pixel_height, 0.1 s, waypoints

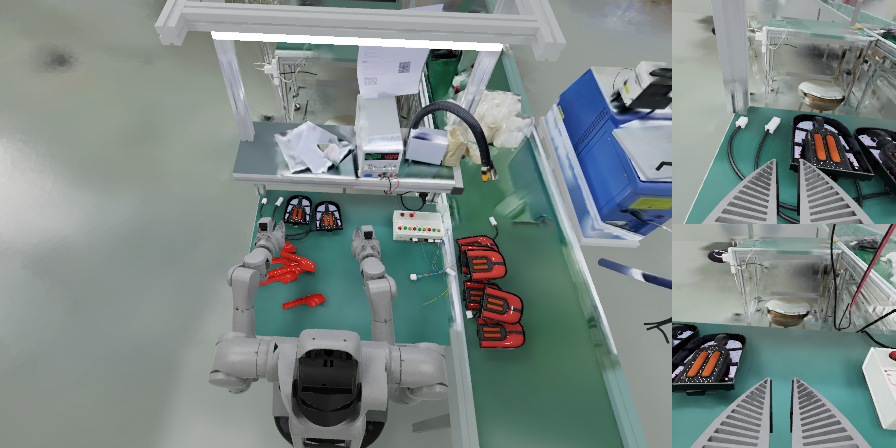R 117 1272 732, -5 56 83, 100 0 6, 20. L -212 1278 761, 7 57 82, 99 -10 -2, 20. Camera 1384, 1 86 51, 100 -1 0

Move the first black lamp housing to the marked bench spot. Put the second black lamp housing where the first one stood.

R353222106497498499501 L279217099497503504501
